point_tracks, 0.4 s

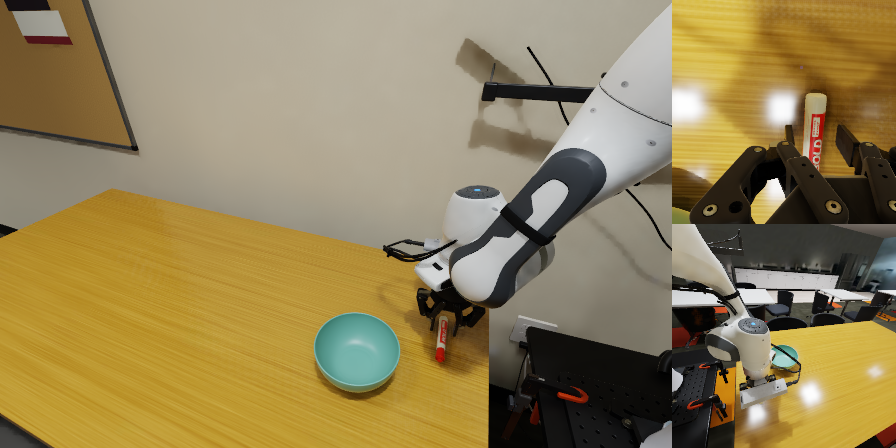R 243 234 737, 1 84 54, 94 17 -29, 46. Camera 612, 0 -85 -53
0: (453.2, 288.4, 0.673)
1: (428.5, 323.7, 0.747)
2: (459.0, 331.5, 0.728)

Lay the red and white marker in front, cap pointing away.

0: (452.7, 289.9, 0.674)
1: (428.2, 325.2, 0.748)
2: (458.1, 333.1, 0.728)
